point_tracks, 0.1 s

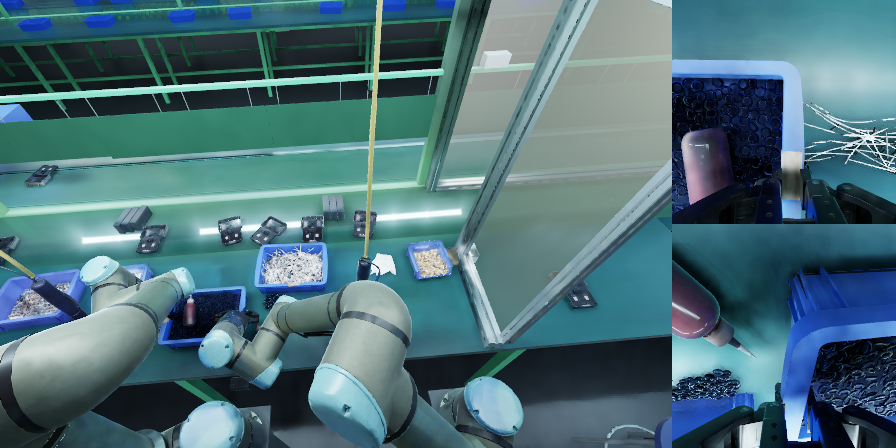R -310 286 1005, -13 -1 99, -99 -2 -13, 17. L -547 296 996, 11 59 80, -99 13 4, 16. Camera 999, -3 -66 -75
0: (234.1, 323.3, 0.886)
1: (247.3, 311.0, 1.008)
2: (235.7, 311.2, 1.003)
10: (145.4, 300.7, 0.900)
11: (162.3, 315.9, 0.996)
12: (173.1, 314.6, 0.995)

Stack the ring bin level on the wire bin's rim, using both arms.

0: (232.4, 321.2, 0.875)
1: (243.2, 309.1, 0.996)
2: (236.8, 309.2, 0.993)
10: (143.0, 298.5, 0.890)
11: (162.8, 313.8, 0.986)
12: (168.9, 313.1, 0.985)
